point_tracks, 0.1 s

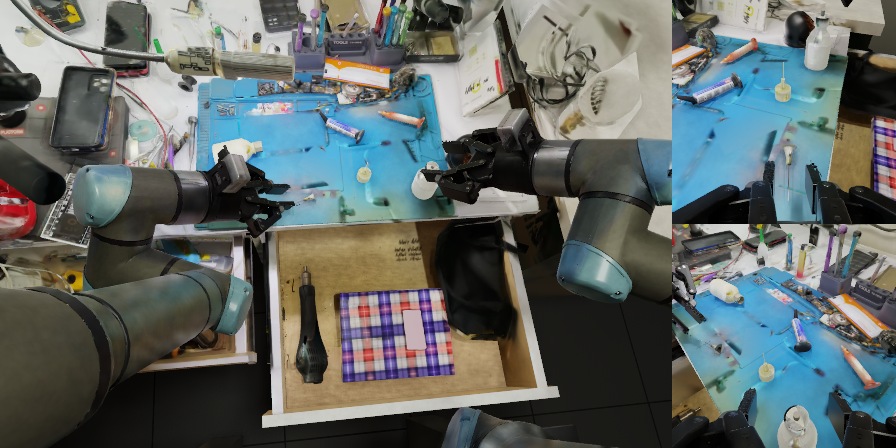R 169 -102 735, -66 -15 73, 56 -75 35, 61. L -92 -45 777, 65 -4 76, 38 88 -28, 28. Camera 776, 6 -32 -94
0: (508.5, 165.7, 0.647)
1: (427.1, 179.0, 0.721)
2: (451.0, 144.2, 0.749)
10: (224.8, 197.3, 0.686)
11: (287.8, 210.0, 0.771)
12: (278.2, 186.1, 0.784)

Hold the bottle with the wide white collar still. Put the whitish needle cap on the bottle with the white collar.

0: (525.5, 198.1, 0.682)
1: (442.2, 199.5, 0.743)
2: (467.1, 162.1, 0.771)
10: (224.7, 197.3, 0.686)
11: (287.8, 210.0, 0.771)
12: (278.2, 186.0, 0.784)
